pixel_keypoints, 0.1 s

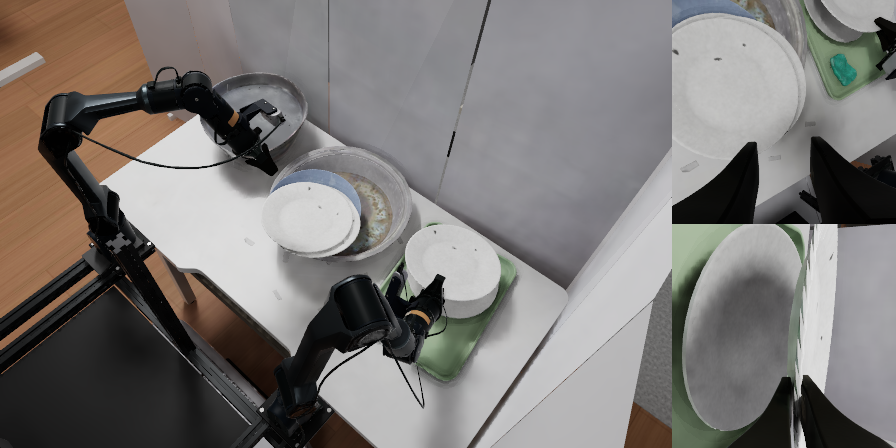R 230 152 1207, 46 -38 81, 23 -83 -52, 5. L -143 -123 1137, 53 57 63, 46 43 -78, 30. Camera 1198, 0 -55 -83

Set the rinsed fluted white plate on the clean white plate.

R582643504599607502601599505 L395358499437419502428406501
